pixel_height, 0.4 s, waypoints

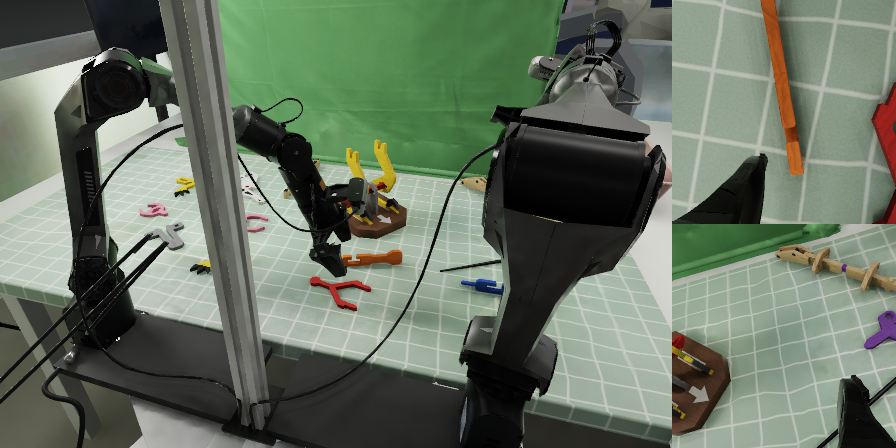R 310 266 655, 14 66 74, 90 23 -38, 23. L 13 471 648, 42 91 1, -12 7 -99, 97. Camera 531, 0 54 84, 100 0 0

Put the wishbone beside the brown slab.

R564185227491500473499 L343264061499537518501
